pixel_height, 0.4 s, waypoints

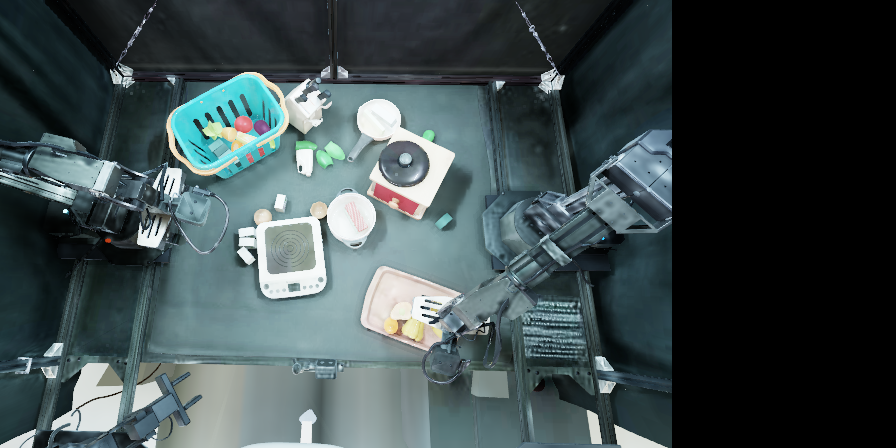R 224 853 32, 1 100 1, 97 -1 -24, 55. L -305 725 209, 25 97 -5, 19 0 98, 63. Camera 876, -1 96 27, 100 1 0

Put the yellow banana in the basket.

R439313017500502500499 L192223151500499499500
